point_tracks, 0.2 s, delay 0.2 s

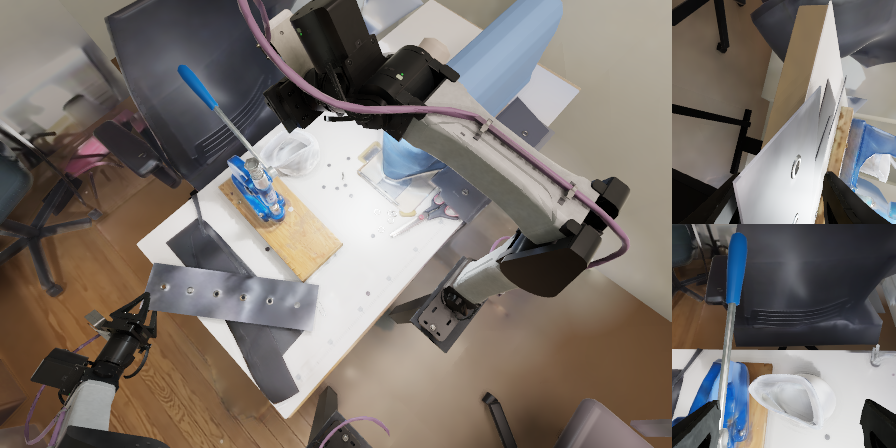R -79 -220 508, -59 -33 74, 68 -70 23, 70. L -437 184 726, 14 -72 68, 5 -68 -73, 39. Camera 762, 0 -31 -95
0: (329.9, 89.8, 0.419)
1: (267.4, 105.9, 0.497)
2: (306.7, 73.1, 0.518)
10: (117.0, 354.4, 0.644)
11: (143.6, 296.3, 0.705)
12: (153.4, 309.0, 0.748)

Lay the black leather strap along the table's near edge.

0: (329.8, 89.9, 0.419)
1: (267.3, 106.0, 0.497)
2: (306.9, 73.1, 0.519)
10: (121.2, 353.5, 0.653)
11: (147.4, 296.5, 0.716)
12: (156.9, 309.7, 0.759)
